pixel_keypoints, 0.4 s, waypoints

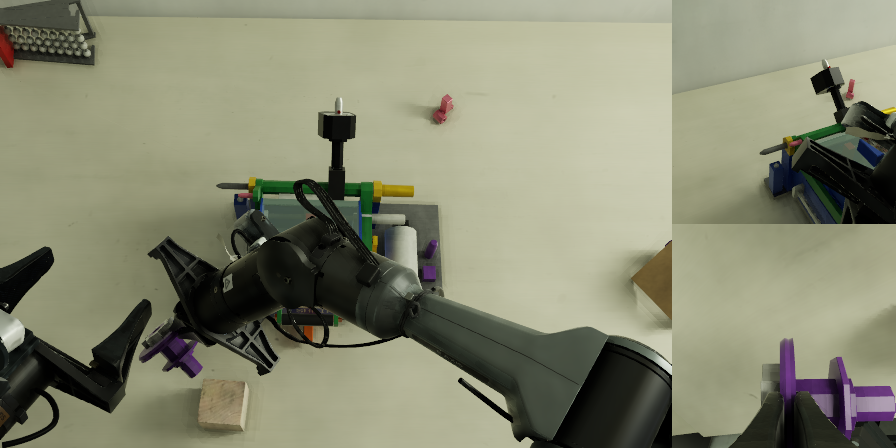R -159 104 723, -61 35 71, 63 75 18, 6. L -213 57 593, 43 -64 63, 89 42 -18, 99. Camera 849, 4 -42 -91

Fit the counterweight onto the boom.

R453549496375571495384596491 L187678571320538544229494557
